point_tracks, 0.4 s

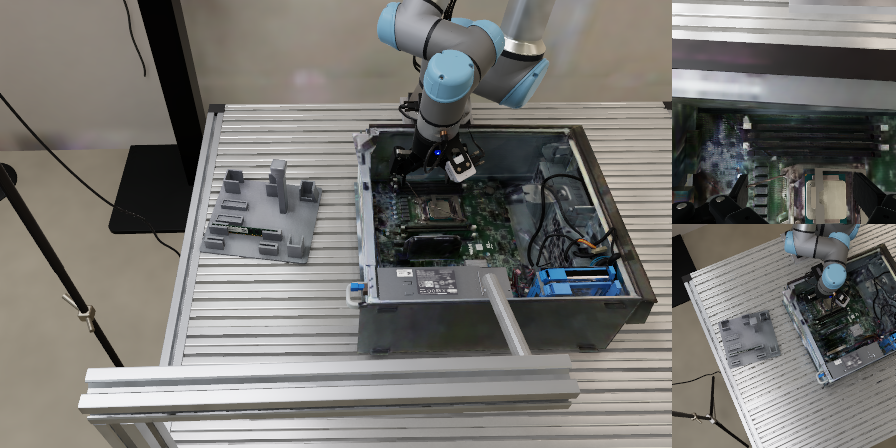R 181 -86 1199, 0 52 85, 100 -4 2, 88. Camera 954, 0 -64 -77
0: (432.6, 144.9, 1.096)
1: (398.2, 183.1, 1.198)
2: (450.6, 181.2, 1.200)

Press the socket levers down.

0: (444.9, 138.7, 1.086)
1: (412.1, 178.4, 1.190)
2: (465.3, 175.1, 1.187)
